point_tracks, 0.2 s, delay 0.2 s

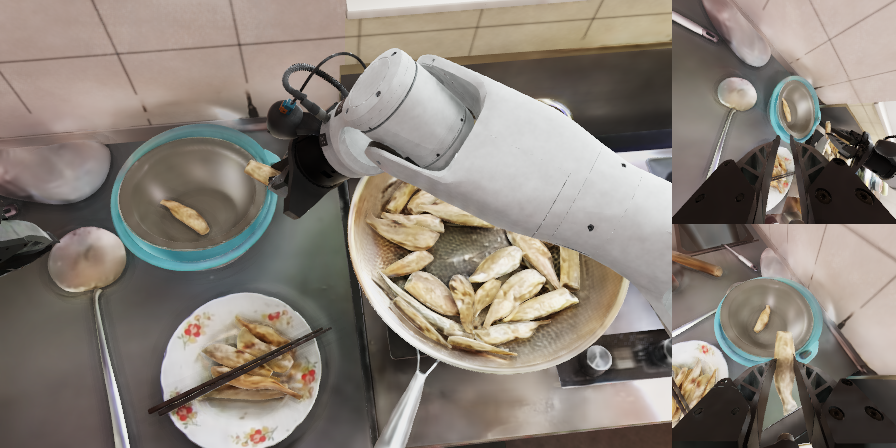R -77 -59 752, -55 16 82, 35 -85 40, 23. L -303 21 622, 36 -12 93, 63 -70 -34, 18. Camera 801, 0 -44 -90
0: (326.7, 152.2, 0.654)
1: (267.9, 191.3, 0.743)
2: (281.3, 163.0, 0.760)
10: (-71.7, 265.9, 0.511)
11: (51.3, 231.4, 0.615)
12: (34.4, 256.4, 0.628)

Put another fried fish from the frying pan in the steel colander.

0: (225.8, 159.3, 0.680)
1: (186.5, 187.8, 0.777)
2: (206.4, 165.1, 0.792)
10: (-71.7, 265.9, 0.511)
11: (51.1, 231.4, 0.615)
12: (34.4, 256.1, 0.628)
